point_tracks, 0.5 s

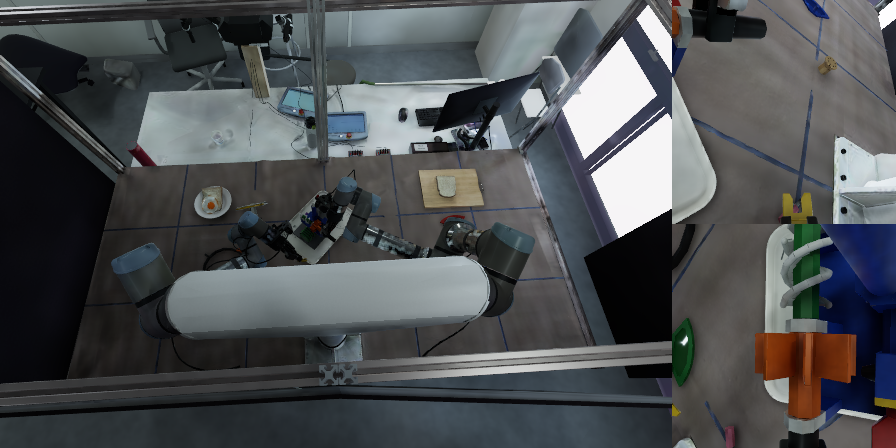R -45 46 1609, -31 69 66, 55 -44 71, 19. L -171 157 1556, 66 57 48, 24 45 -86, 12. Camera 1651, 0 -42 -91
0: (334.2, 216.0, 1.530)
1: (324.3, 235.6, 1.595)
2: (329.0, 231.8, 1.622)
10: (279.7, 243.8, 1.498)
11: (299.5, 259.8, 1.543)
12: (298.5, 256.1, 1.570)

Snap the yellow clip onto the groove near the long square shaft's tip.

0: (334.2, 216.0, 1.529)
1: (325.5, 234.7, 1.601)
2: (327.8, 232.8, 1.616)
10: (277.4, 237.3, 1.502)
11: (298.3, 251.2, 1.552)
12: (297.0, 249.7, 1.569)
